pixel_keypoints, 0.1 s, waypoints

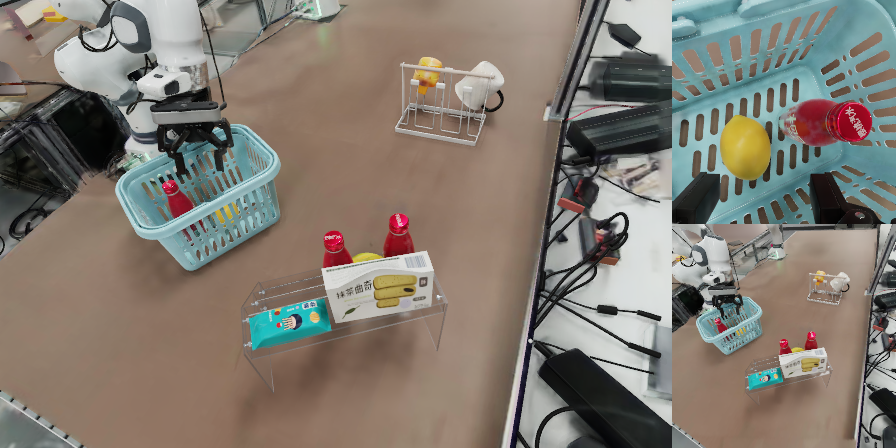R -301 -118 900, -3 82 57, -97 11 -21, 64. Camera 727, -11 -65 -75

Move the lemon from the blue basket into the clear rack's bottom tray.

R367363527394435526356439526
